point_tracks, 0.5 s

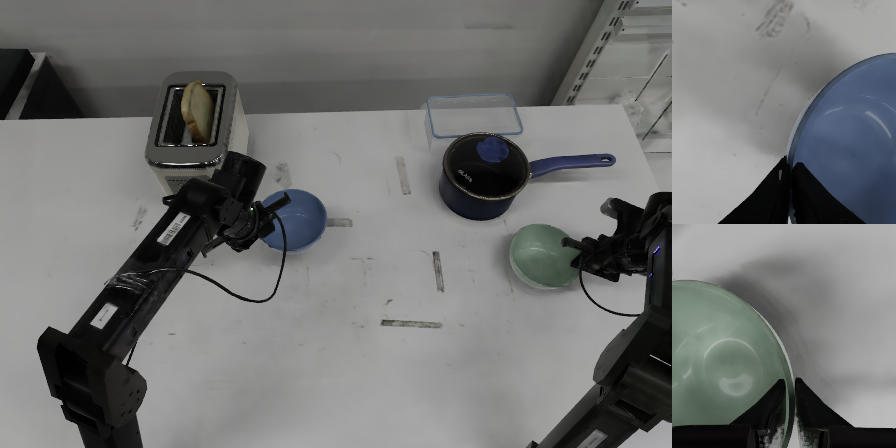R 455 76 905, -19 22 96, 93 35 10, 4. L -140 17 873, 11 18 98, 85 -52 0, 4. Camera 870, -1 -51 -86
0: (626.4, 254.4, 0.790)
1: (572.1, 262.4, 0.904)
2: (583.2, 266.7, 0.906)
10: (238.3, 221.0, 0.756)
11: (264.4, 229.9, 0.873)
12: (253.4, 236.7, 0.873)

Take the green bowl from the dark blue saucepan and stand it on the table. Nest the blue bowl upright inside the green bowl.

0: (616.5, 255.0, 0.766)
1: (563.5, 263.6, 0.881)
2: (573.2, 267.2, 0.882)
10: (237.5, 220.0, 0.748)
11: (263.4, 229.5, 0.865)
12: (253.9, 235.3, 0.865)
